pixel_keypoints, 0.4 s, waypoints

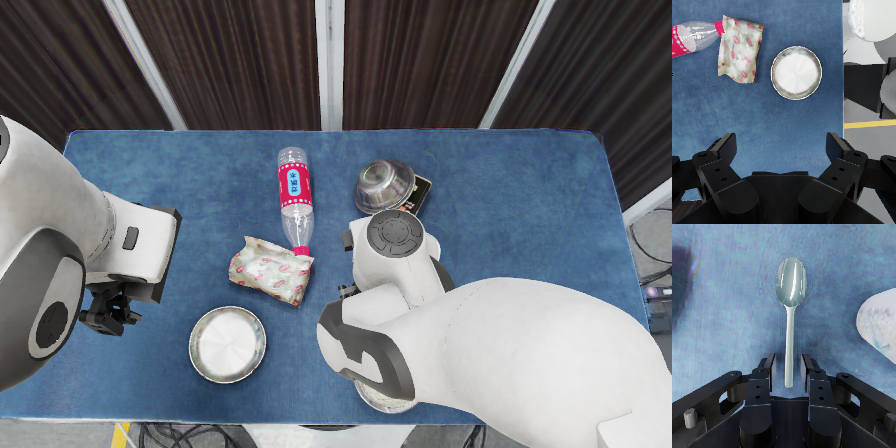R 69 132 875, -1 37 93, 97 -21 9, 26. L -244 71 593, -3 35 94, -13 93 -35, 85. Camera 886, 0 -38 -93

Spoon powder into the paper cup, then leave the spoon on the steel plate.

R544583506527611505548604505
